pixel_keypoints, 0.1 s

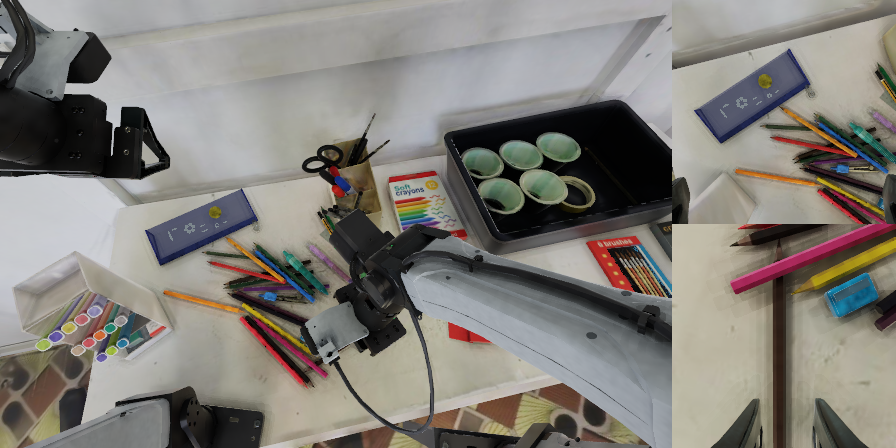R 25 182 500, -29 64 72, -54 -73 43, 27. L -247 -74 343, 7 4 100, 100 3 -7, 98. Camera 567, -4 -51 -86

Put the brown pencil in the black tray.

R542620533525690523507649528 L156341499
